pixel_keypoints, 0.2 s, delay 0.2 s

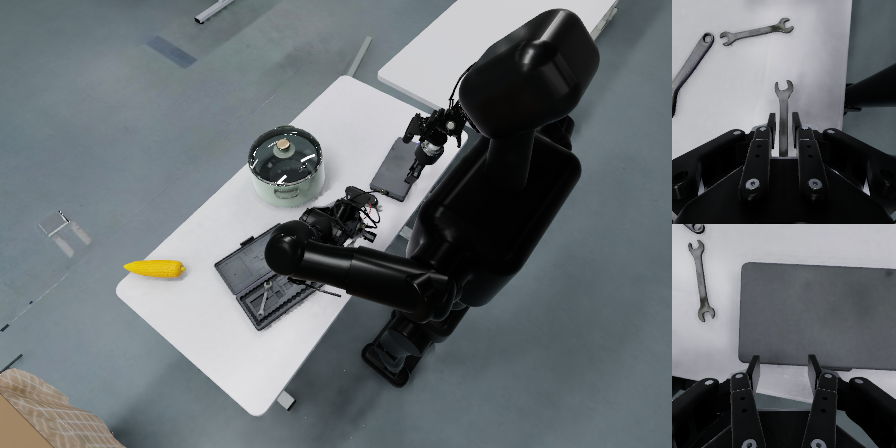R 241 -159 1281, -22 40 89, 42 -78 46, 49. L 68 25 1195, 21 15 97, 86 43 -26, 20. Camera 1113, -1 -50 -86

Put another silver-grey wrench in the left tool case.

R574409494553452491561425496 L496523481507531486501527482
